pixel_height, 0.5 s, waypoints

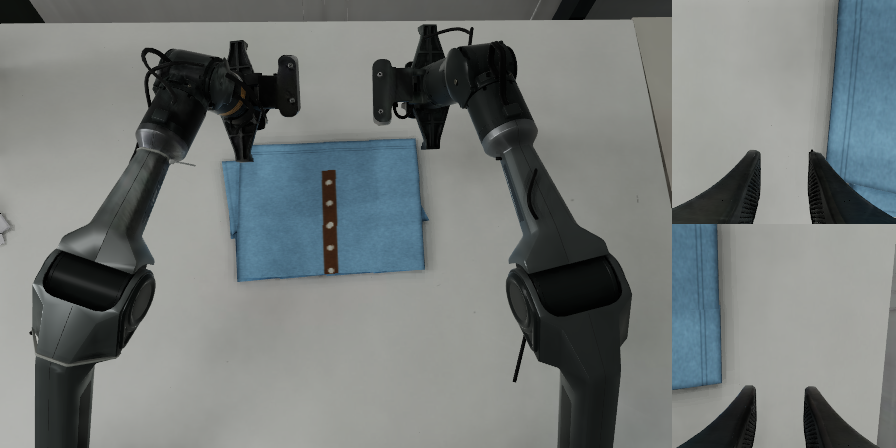R 108 746 463, -23 88 41, -4 -43 90, 25. L -116 772 452, 19 92 35, 4 35 -93, 26. Camera 891, 0 94 33, 100 0 0

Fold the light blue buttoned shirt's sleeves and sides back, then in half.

R404121073477497498501 L257127076485498500501
